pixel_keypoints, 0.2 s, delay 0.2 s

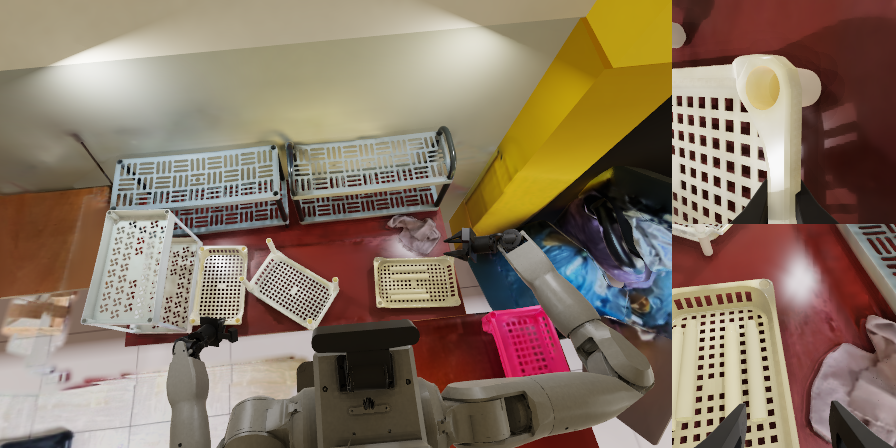R 387 82 1308, -83 12 55, 13 -91 39, 42. L -410 354 1370, 25 -17 95, 0 99 17, 11. Camera 1431, -1 -39 -92

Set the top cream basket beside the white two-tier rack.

R646530500610550498611521502 L368666504388648502388641503
